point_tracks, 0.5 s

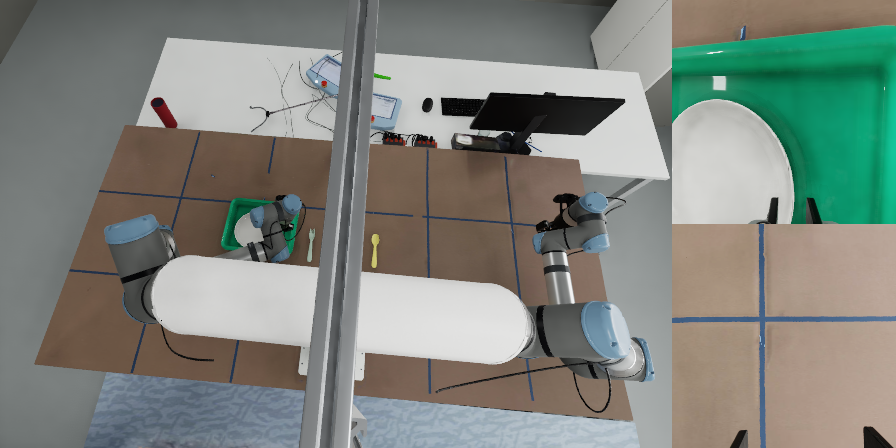R 878 37 1515, 5 36 93, 100 5 -7, 87. L -277 26 1676, -35 33 88, 93 21 30, 26. Camera 1610, 1 -39 -92
0: (565.0, 222.5, 1.403)
1: (536.1, 232.4, 1.519)
2: (563.1, 233.8, 1.511)
10: (280.9, 220.8, 1.571)
11: (279.9, 230.8, 1.683)
12: (270.0, 228.7, 1.669)

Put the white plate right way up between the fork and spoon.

10: (279.8, 223.0, 1.593)
11: (278.8, 232.7, 1.704)
12: (269.1, 230.7, 1.691)
